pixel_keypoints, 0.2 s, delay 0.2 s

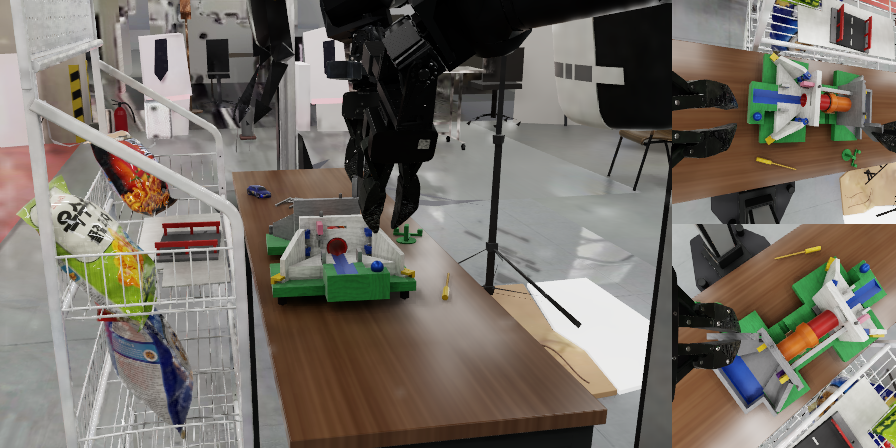R 47 -70 1300, -8 99 7, -88 -10 46, 9. L 66 -2 969, -8 75 66, 98 -5 18, 19. Camera 438, 0 -96 -29

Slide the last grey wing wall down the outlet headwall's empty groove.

R531346499530447501520445498 L561389500561497499537499500
